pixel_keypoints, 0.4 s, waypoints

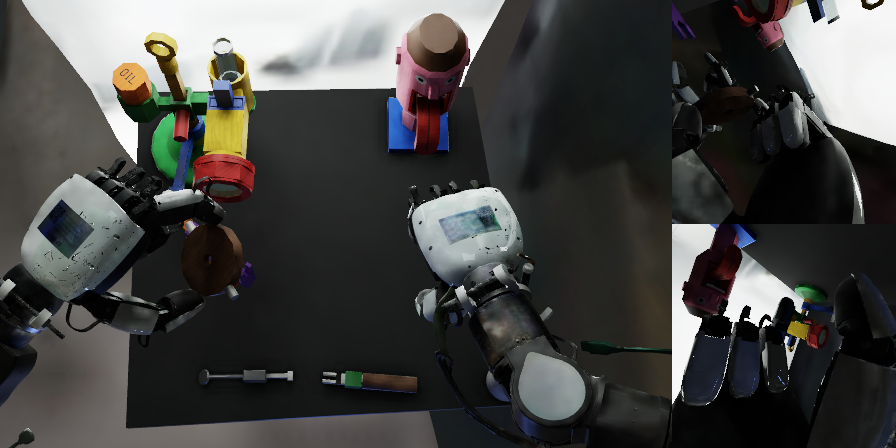R 96 45 740, -62 23 75, 12 97 -20, 49, tips 41 103 63, 44 29 70, 24 70 -1, 38 69 -17, 50 68 -32. L -126 28 634, 86 18 47, 28 -95 -15, 63, tips 20 -113 79, 21 -23 80, 20 -72 15, 37 -71 4, 53 -69 -8. Camera 854, 0 -37 -93

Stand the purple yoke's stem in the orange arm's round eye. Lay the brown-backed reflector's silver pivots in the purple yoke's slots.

R713533510606496493601601477t500501500i500498500m500500500 L319550473451522489440576496t500500500i500500500
